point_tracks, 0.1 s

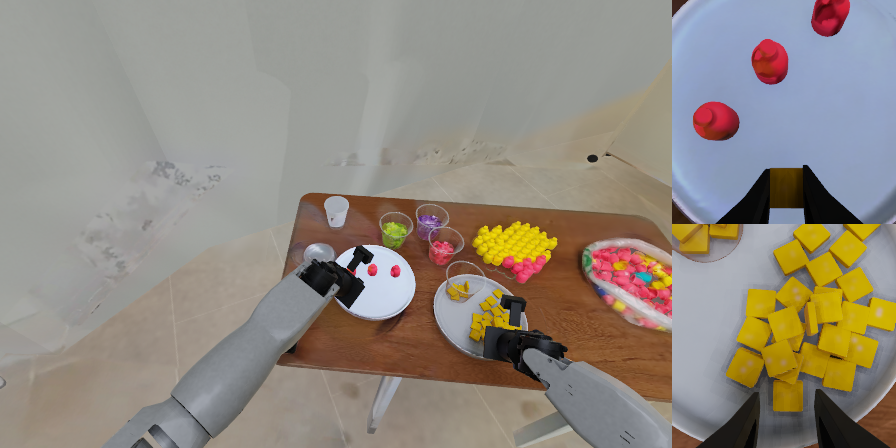R 372 273 778, 9 20 98, 98 15 -12, 33. L 49 167 876, 41 24 88, 70 53 -48, 20. Base. Camera 819, 0 -66 -75
0: (517.2, 349.0, 0.661)
1: (482.8, 338.1, 0.781)
2: (506.4, 342.5, 0.775)
10: (335.8, 283.2, 0.771)
11: (360.3, 291.9, 0.867)
12: (349.2, 282.5, 0.886)
base: (0.000, 0.000, 0.000)

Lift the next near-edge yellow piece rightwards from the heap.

0: (517.1, 349.3, 0.663)
1: (482.7, 338.4, 0.784)
2: (506.6, 342.9, 0.777)
10: (335.5, 282.6, 0.771)
11: (359.3, 290.8, 0.868)
12: (349.3, 282.2, 0.886)
base: (0.000, 0.000, -0.001)
